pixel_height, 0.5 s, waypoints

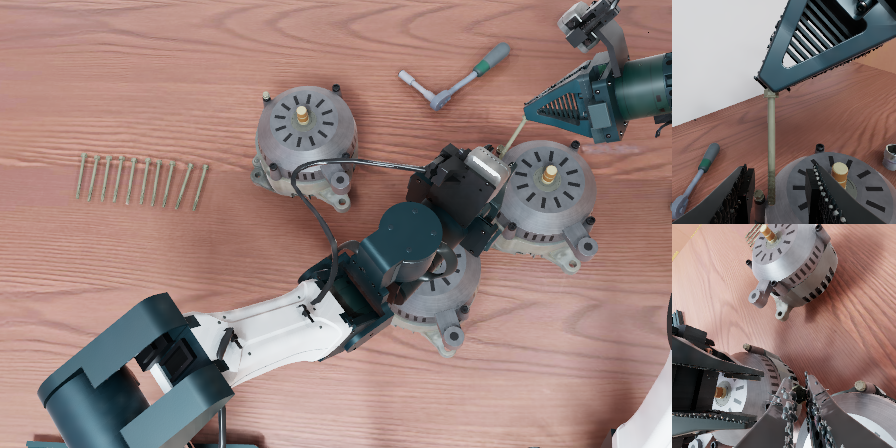R 170 677 380, -84 52 11, 43 53 73, 8. L 127 706 331, 67 12 74, 74 4 -67, 24. Camera 921, -6 93 35, 100 7 0

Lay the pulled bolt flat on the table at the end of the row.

R538108251502500500496 L495164214500500500499
